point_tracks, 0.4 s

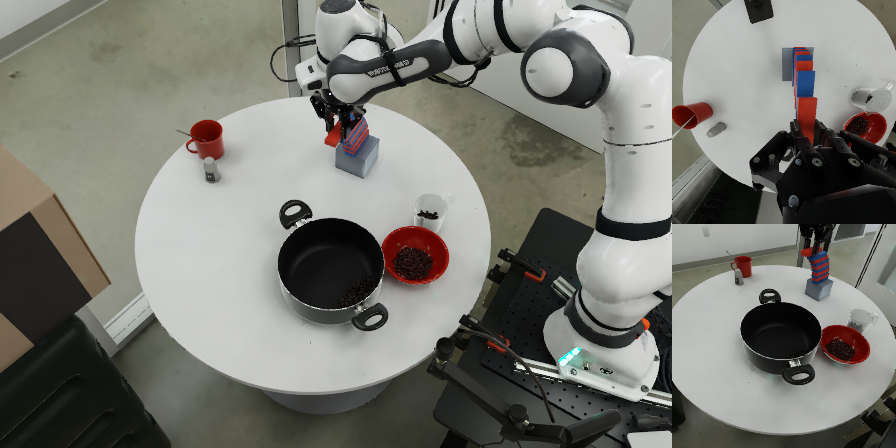R 4 -220 1374, -1 57 82, 88 39 -26, 29. Camera 1243, 1 -57 -82
0: (338.0, 92.2, 1.275)
1: (328.4, 126.9, 1.381)
2: (346.7, 134.2, 1.368)

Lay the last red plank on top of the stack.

0: (338.9, 91.3, 1.277)
1: (334.5, 128.3, 1.379)
2: (342.1, 131.3, 1.373)
